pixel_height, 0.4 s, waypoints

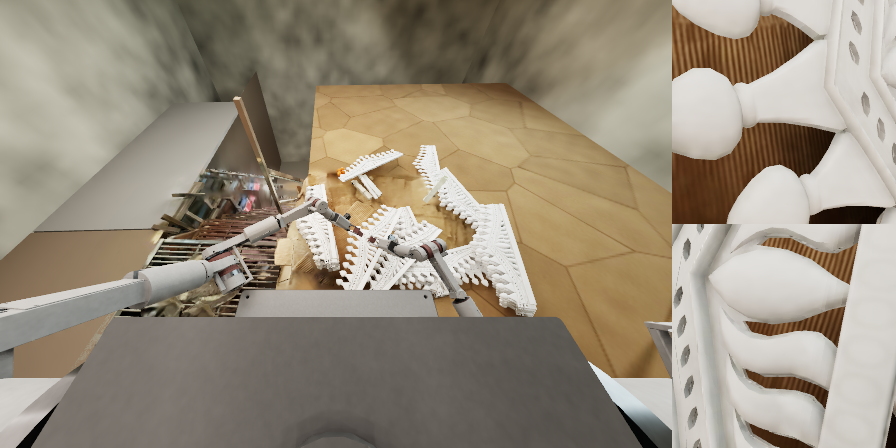R 188 778 442, -22 79 57, 86 43 -28, 78. L 95 780 509, 61 79 7, 64 -43 -64, 78. Base. Camera 948, 0 81 59, 100 0 0

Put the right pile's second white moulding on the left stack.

R376245170500500500500 L356233168 B490502523
